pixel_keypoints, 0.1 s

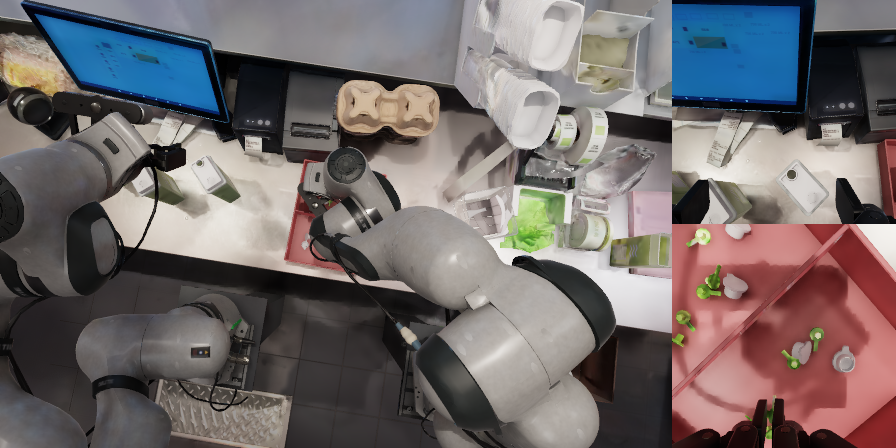R 19 -69 1074, 0 10 99, -58 -81 8, 9. L -322 -141 728, 5 -36 93, 99 16 1, 89. Camera 1104, 0 -11 -99

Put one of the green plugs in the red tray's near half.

R507460446510477453503469452
